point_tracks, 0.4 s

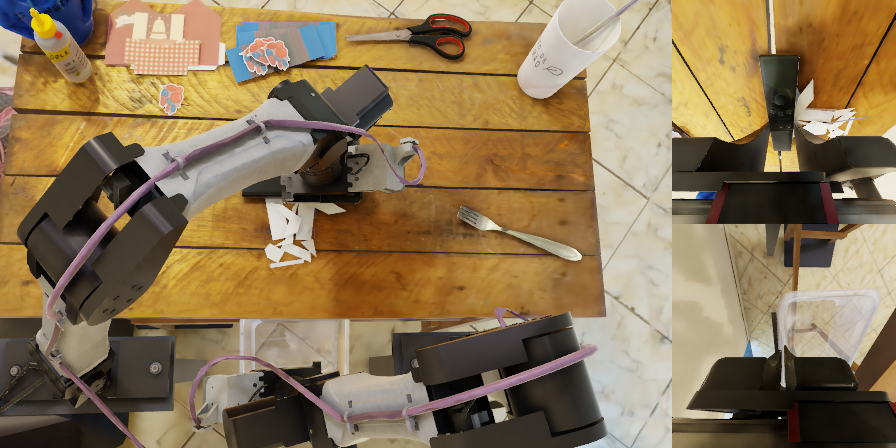R -57 231 875, -37 7 93, -1 -100 8, 2. L -50 -57 861, 7 21 98, 0 98 -21, 37. Camera 846, 7 -23 -97
0: (325.5, 400.6, 0.764)
1: (296.2, 391.9, 0.874)
2: (296.2, 376.5, 0.876)
10: (288.2, 157.3, 0.744)
11: (300.5, 203.4, 0.855)
12: (301.1, 164.5, 0.867)

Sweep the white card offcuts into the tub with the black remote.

0: (325.5, 400.5, 0.764)
1: (296.3, 391.3, 0.874)
2: (296.3, 377.1, 0.876)
10: (285.0, 203.9, 0.734)
11: (297.3, 234.1, 0.848)
12: (297.4, 220.2, 0.853)
